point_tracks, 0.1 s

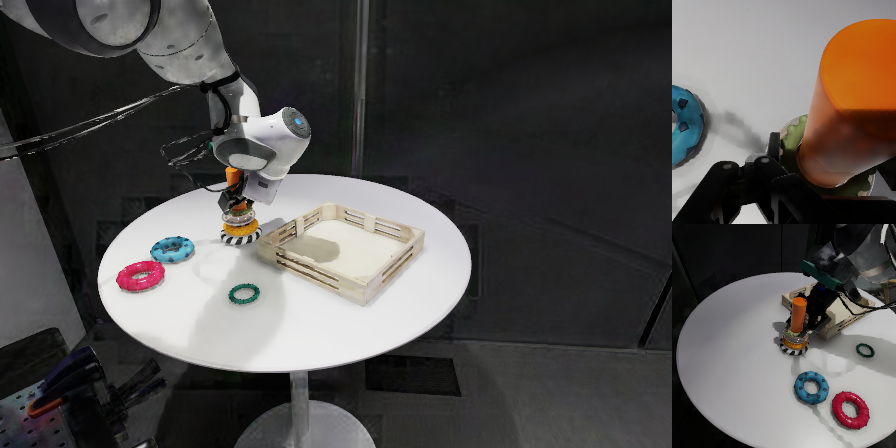R -249 -44 988, -52 43 74, 67 -33 66, 68. Camera 510, 2 -89 -47
0: (254.7, 182.7, 0.899)
1: (222.3, 212.2, 0.959)
2: (251.7, 201.5, 1.017)

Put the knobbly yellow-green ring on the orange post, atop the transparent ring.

0: (254.5, 181.9, 0.898)
1: (229.2, 209.0, 0.971)
2: (245.3, 203.1, 1.003)
